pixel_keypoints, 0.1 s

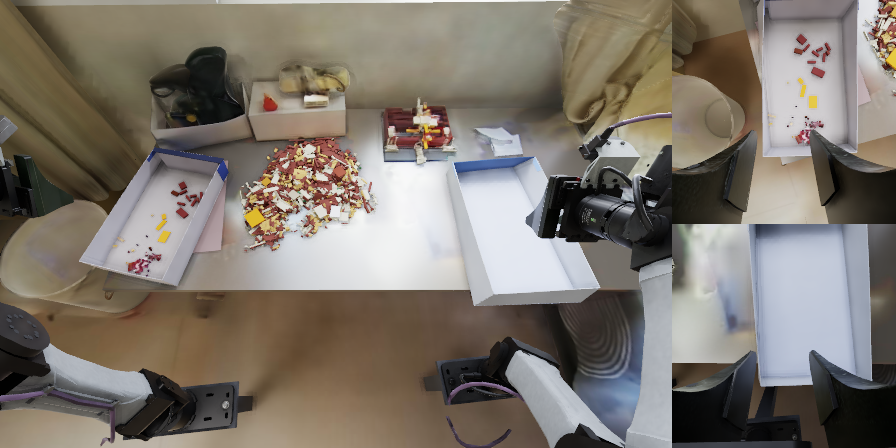R 381 -11 562, -3 -30 95, 100 0 3, 55. L -529 -56 583, 20 -32 92, 97 20 -15, 54. Camera 719, -1 -48 -88

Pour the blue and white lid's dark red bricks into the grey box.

R770524484691487486734485486 L141484502236464503201452503
